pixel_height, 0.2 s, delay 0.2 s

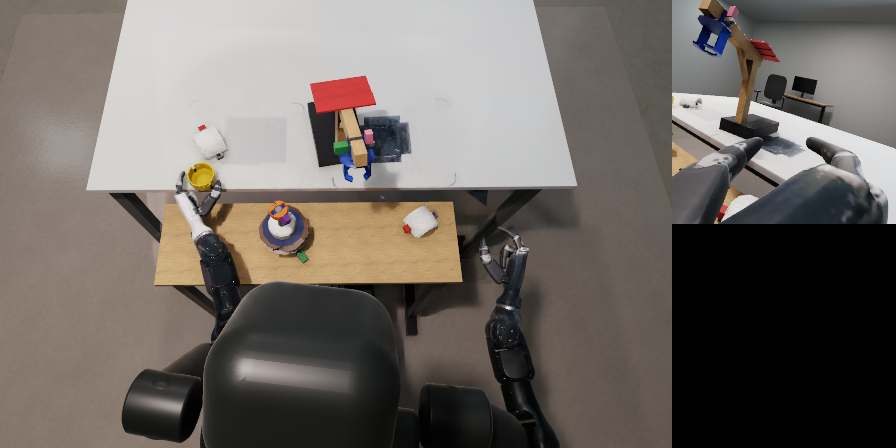R 355 939 353, -58 -14 80, 81 -22 55, 35, tips -1 86 169, 6 142 174, -6 102 117, -26 105 118, -44 107 116. L -354 1059 556, 25 0 97, -97 -1 25, 86, tips -7 55 180, -6 158 187, 9 98 122, 27 101 123, 45 104 119. Camera 1085, 0 93 37, 100 0 0

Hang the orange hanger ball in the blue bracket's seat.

R492235146500500500506t500501500i500500500r500500500l500500500 L201178026500500500438t500507501i501491501
